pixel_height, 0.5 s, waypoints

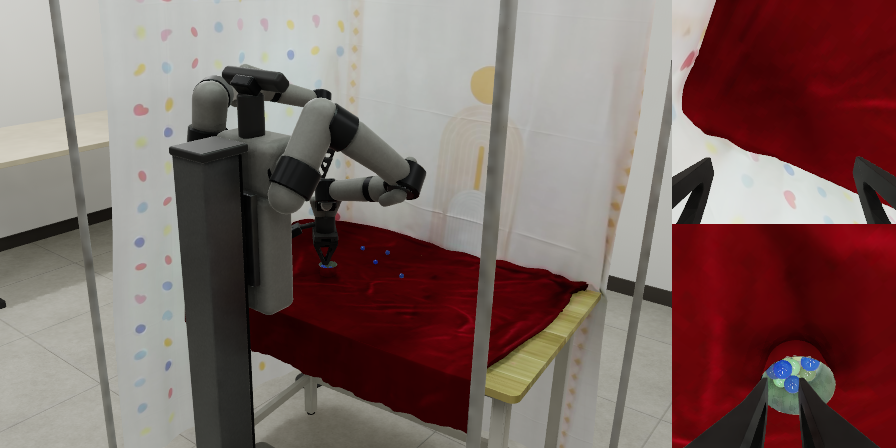R -31 775 1827, 0 100 1, -8 -1 100, 19. L -39 597 2112, 0 100 1, -9 1 -100, 89. Camera 825, 0 34 94, 100 0 0

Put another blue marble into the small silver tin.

R354250059499500500508 L323172228500500500500
